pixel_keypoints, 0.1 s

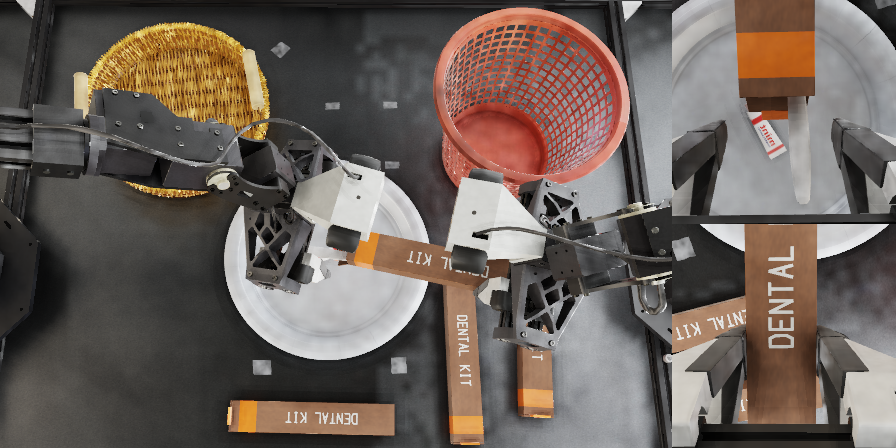R 155 52 664, -33 18 93, 24 -93 26, 35. L -6 23 706, 43 36 83, -26 93 -28, 59. Camera 803, 1 -28 -96

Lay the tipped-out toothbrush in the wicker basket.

R723553500646588507650561493 L443469499488586498507482500
